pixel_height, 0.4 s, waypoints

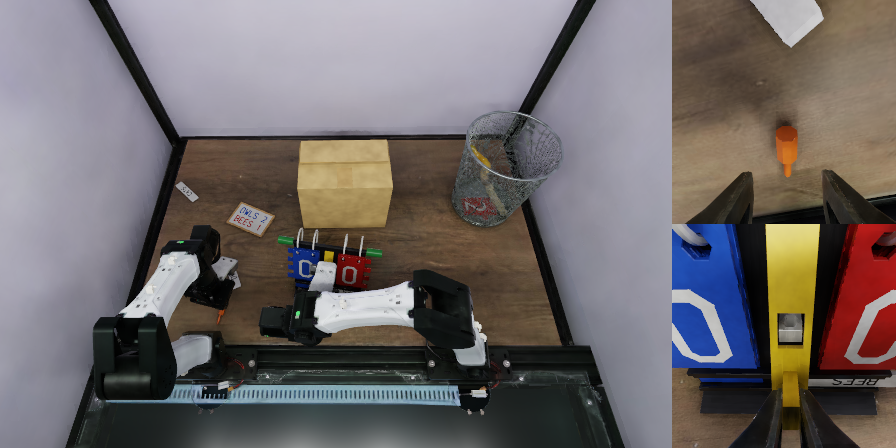R -37 850 331, 12 67 73, 99 1 -16, 8. L -310 905 315, -1 100 -8, 97 0 -25, 35. Camera 959, -1 86 52, 100 1 0

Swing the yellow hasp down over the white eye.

R324286087532502496492 L218303053499501500499
